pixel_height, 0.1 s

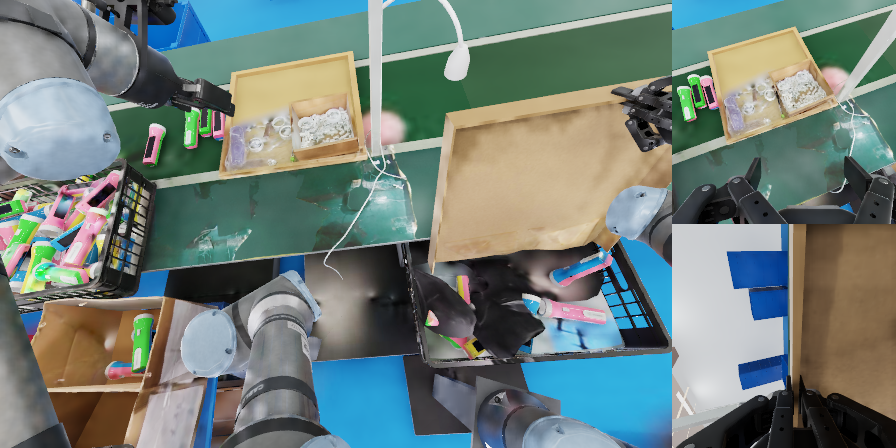R 420 401 383, -44 29 85, 3 95 -31, 7. L -270 340 390, 14 88 45, 96 -1 -28, 88. Camera 751, -13 90 41, 99 14 0

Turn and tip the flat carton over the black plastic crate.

R622096351501500500493
